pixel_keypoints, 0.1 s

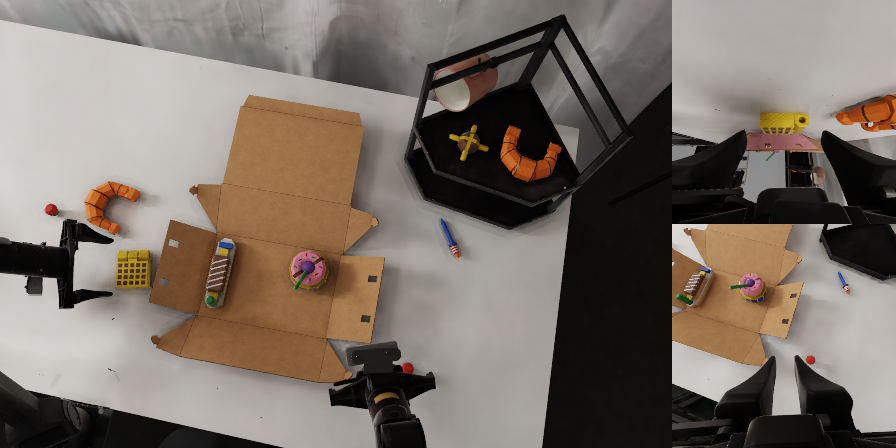R 66 237 1087, -8 -24 97, 99 -15 4, 25. L -441 82 1254, 73 13 67, -7 -96 26, 99. Camera 1272, 0 -28 -96

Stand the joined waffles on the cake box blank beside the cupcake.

R551769500524717500554711500 L216553516283517512279613509
